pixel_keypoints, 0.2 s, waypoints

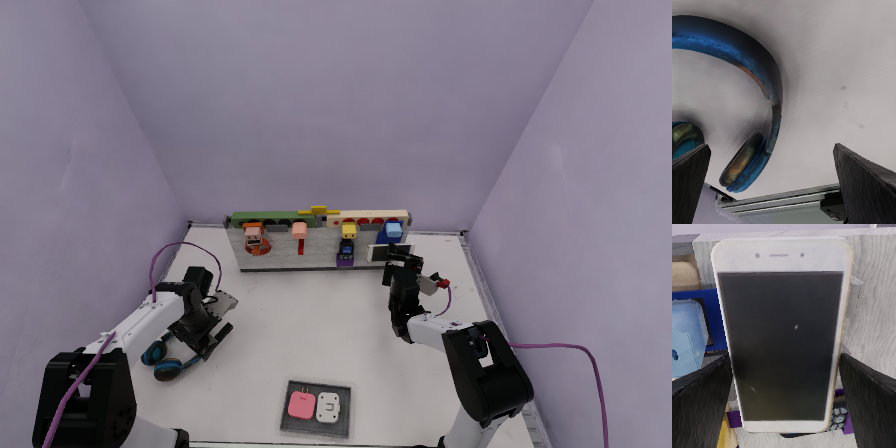R 174 96 889, 24 -59 78, -2 79 61, 72. L -383 334 784, -10 65 75, 84 46 -29, 87. Camera 880, 3 -69 -72

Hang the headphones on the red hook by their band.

R553582504559531518555549490 L347661502372705498345670499
